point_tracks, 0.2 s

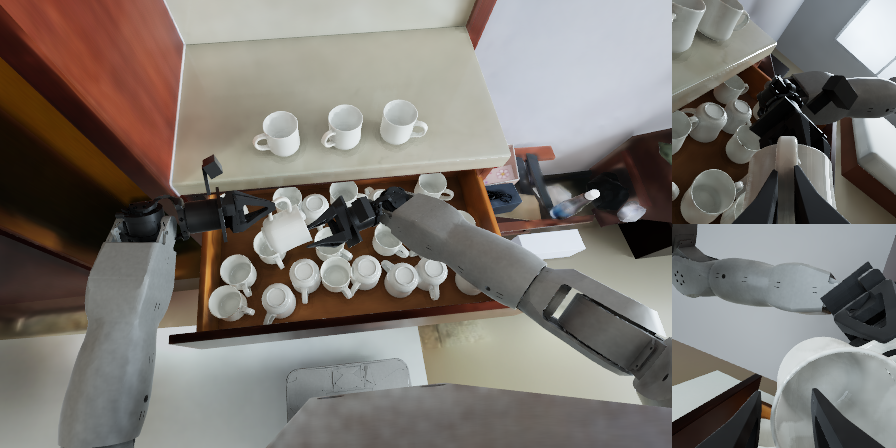R -53 26 662, -84 33 -42, -41 -90 12, 30. L -128 -33 632, 94 -16 30, 34 44 -83, 9. Base. Head -6 66. Camera 897, 0 -40 -92
0: (358.3, 217.4, 0.713)
1: (314.4, 248.4, 0.659)
2: (304.2, 225.6, 0.665)
10: (201.9, 216.2, 0.596)
11: (270.1, 209.7, 0.620)
12: (267.5, 203.5, 0.644)
base: (0.000, 0.000, 0.000)
head: (-0.099, 1.153)

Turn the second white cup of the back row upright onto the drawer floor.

0: (356.6, 217.6, 0.711)
1: (309.5, 241.5, 0.659)
2: (305.5, 232.4, 0.661)
10: (200.5, 215.8, 0.596)
11: (268.4, 208.1, 0.624)
12: (266.6, 204.0, 0.640)
head: (-0.099, 1.156)
